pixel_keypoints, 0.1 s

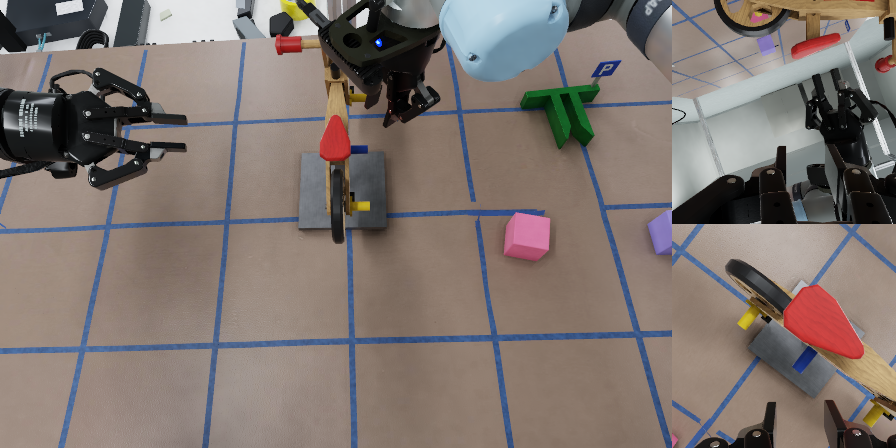R 62 -156 613, -8 37 92, -63 -74 24, 35. L -187 -105 523, 98 1 20, -1 -100 8, 30. Camera 801, -6 -41 -91

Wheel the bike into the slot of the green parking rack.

R529222536539331533505308525 L229357500342337500341394501
